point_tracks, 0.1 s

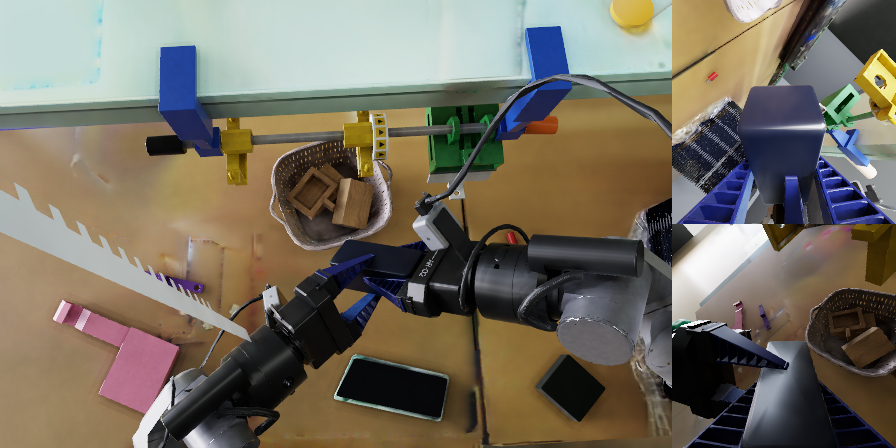R 59 57 684, -78 -9 62, 52 -64 56, 51. L 52 68 688, 70 -60 38, -35 -76 -55, 53. Camera 924, 0 -24 -97
0: (461.1, 279.8, 0.610)
1: (366.4, 284.1, 0.664)
2: (391.2, 248.5, 0.704)
10: (310.8, 333.1, 0.643)
11: (365.3, 254.1, 0.668)
12: (381.8, 291.6, 0.708)

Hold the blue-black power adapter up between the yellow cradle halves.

0: (461.2, 279.5, 0.610)
1: (374.0, 273.2, 0.676)
2: (384.4, 258.3, 0.693)
10: (310.9, 333.1, 0.642)
11: (370.2, 265.1, 0.680)
12: (377.4, 281.5, 0.697)
